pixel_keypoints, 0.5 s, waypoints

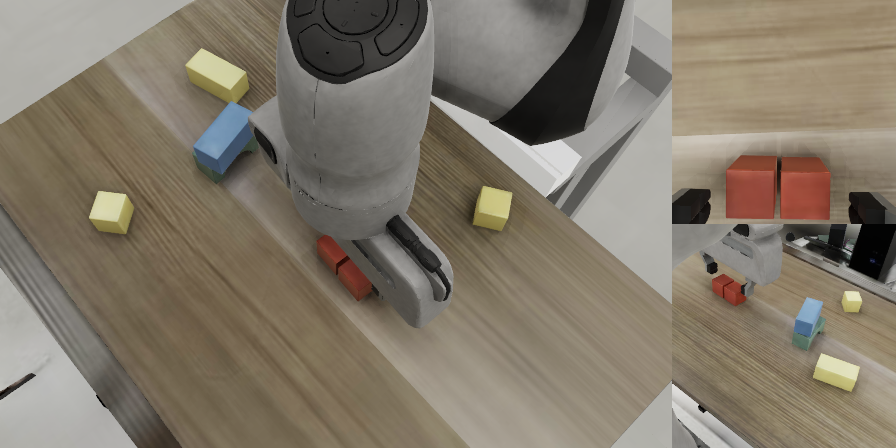R 13 21 566, 1 44 90, -62 -70 35, 78. Camera 558, -1 -44 -90

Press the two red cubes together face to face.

R514461544545614536481504533
